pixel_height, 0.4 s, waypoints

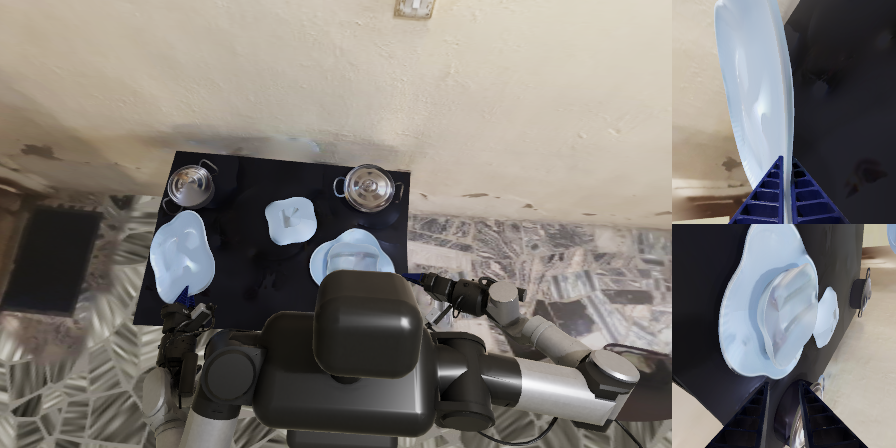R 205 1106 196, -77 56 30, -52 -83 20, 26. L -436 1082 159, -8 39 92, 57 77 -28, 7. Camera 1234, -1 95 31, 100 1 0

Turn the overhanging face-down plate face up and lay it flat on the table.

R407278128500500500501 L200286075476519548493
